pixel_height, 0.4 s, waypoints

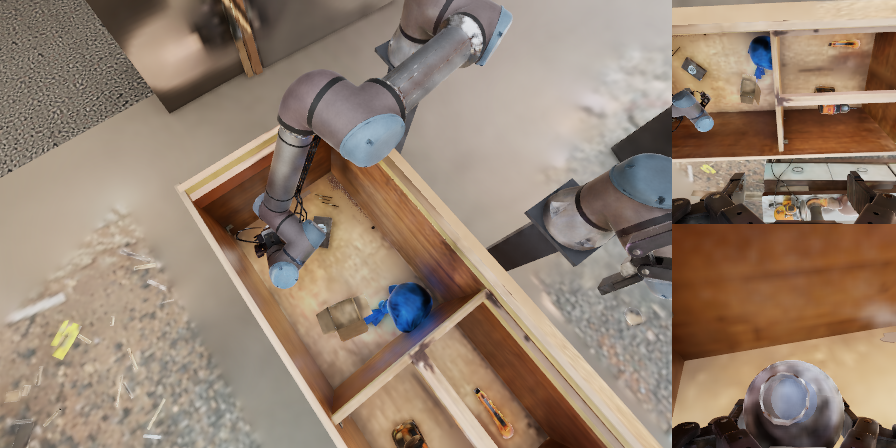R -219 1112 340, -26 76 59, 91 0 41, 78. L 295 335 8, -39 89 -26, 55 0 -83, 88. Camera 1145, 0 94 33, 100 0 0

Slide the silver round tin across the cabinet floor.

R286241031500500500460
